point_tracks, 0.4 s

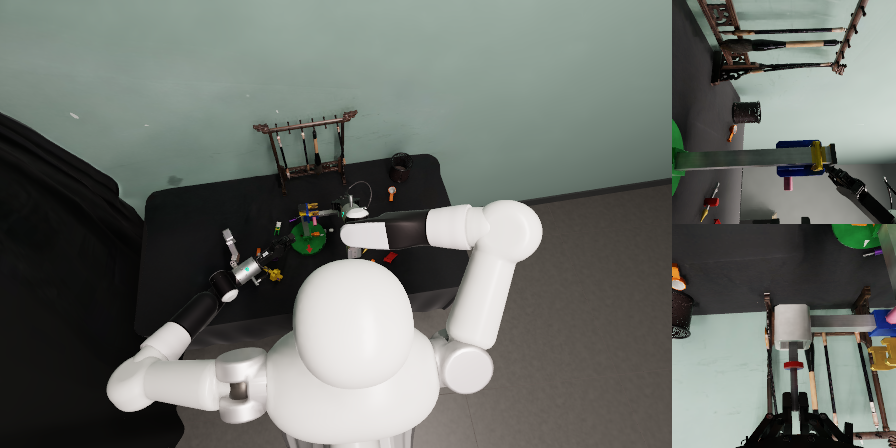R 25 -79 1138, -13 -34 93, -99 13 -9, 6. L -150 50 1168, 78 -57 27, 0 -43 -90, 21. Camera 1267, -2 -43 -90
0: (349.8, 210.8, 1.026)
1: (347.6, 199.0, 1.139)
2: (339.6, 200.0, 1.136)
10: (260.6, 260.7, 1.136)
11: (290.0, 236.6, 1.150)
12: (291.5, 241.4, 1.187)

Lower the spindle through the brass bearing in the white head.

0: (349.6, 211.6, 1.031)
1: (346.6, 199.9, 1.143)
2: (340.5, 200.7, 1.142)
